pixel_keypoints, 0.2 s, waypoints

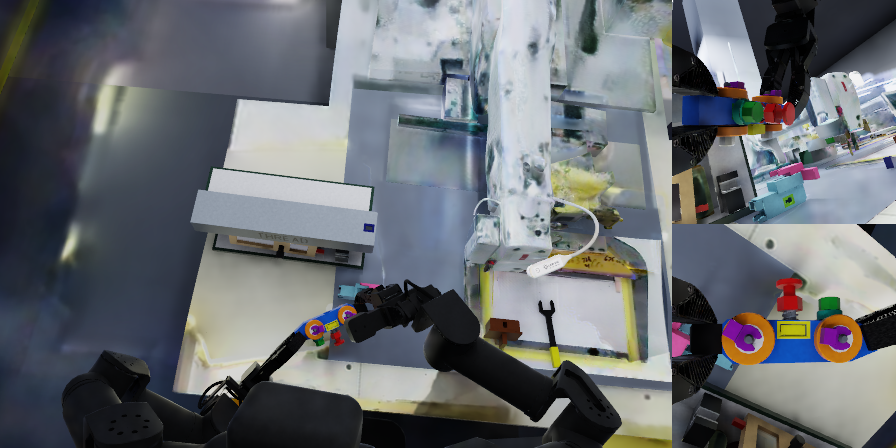R 64 192 1310, -38 14 91, -38 -92 -1, 26. L -85 258 1289, 70 -70 12, -13 4 99, 26. Camera 1441, 1 -37 -93

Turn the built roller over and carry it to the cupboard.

R551623500529629500526618500 L425726499462665505463672494
